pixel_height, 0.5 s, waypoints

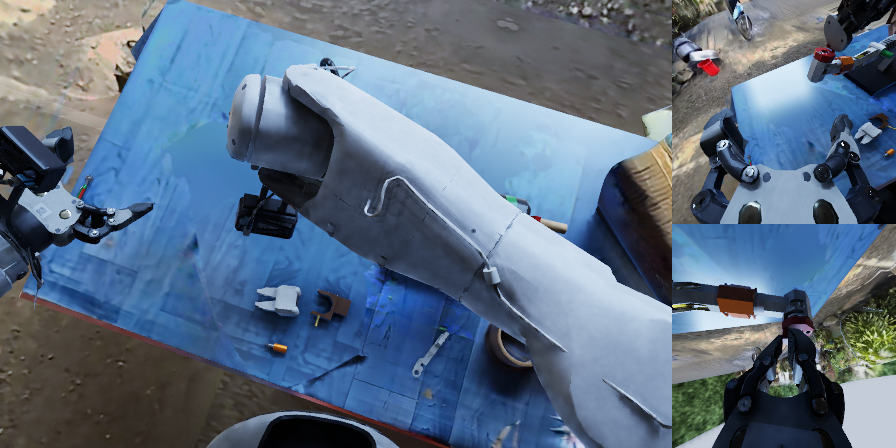R -97 622 329, -25 87 44, -95 -30 7, 7. L -278 619 272, 58 32 75, 76 13 -64, 120. Camera 857, 0 95 31, 100 0 0

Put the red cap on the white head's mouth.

R258133235490534504493 L115169238500500500501
